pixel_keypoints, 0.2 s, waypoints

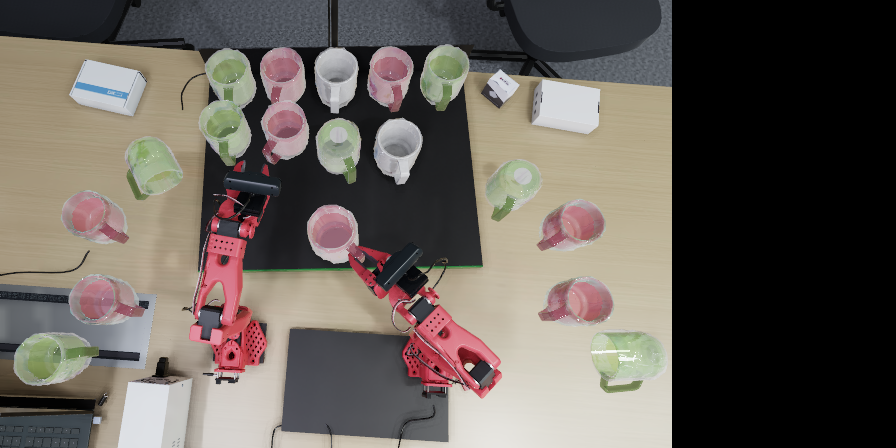R 33 58 784, -61 -51 61, 73 -66 18, 13. L -146 -101 789, 14 -68 72, 98 17 -3, 35. Camera 919, 0 -25 -97

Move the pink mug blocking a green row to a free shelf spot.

R561613530512560529519548526 L399481499435421498402412498
